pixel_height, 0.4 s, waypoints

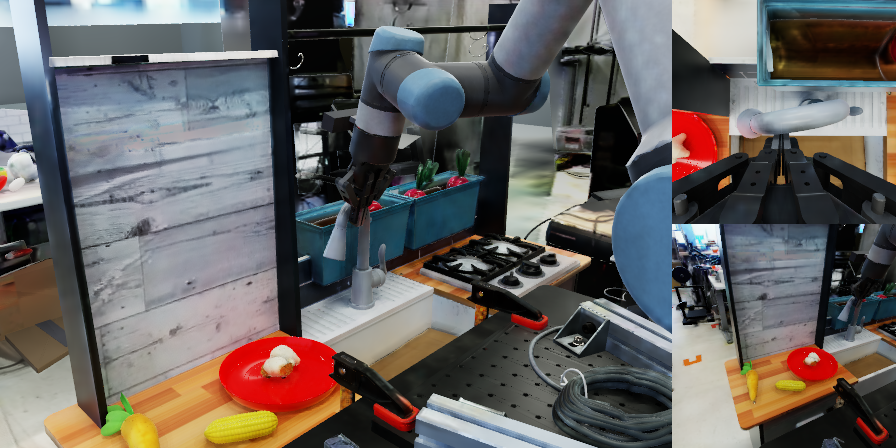R 37 294 942, -18 97 18, 70 0 71, 1. Camera 494, 0 31 95, 100 0 0

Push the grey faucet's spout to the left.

R362209214500500500540
